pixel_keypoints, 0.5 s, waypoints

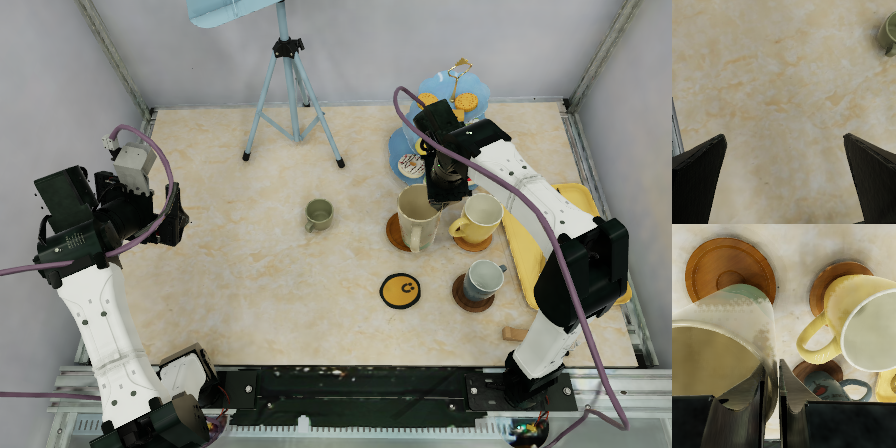R 211 -44 929, 8 15 99, 99 -8 -7, 7. L -305 -18 803, 24 -39 89, 96 21 -17, 87. Camera 950, -4 -49 -87

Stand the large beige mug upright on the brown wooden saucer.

R609445517592460515601460517 L282528500356495499299475501
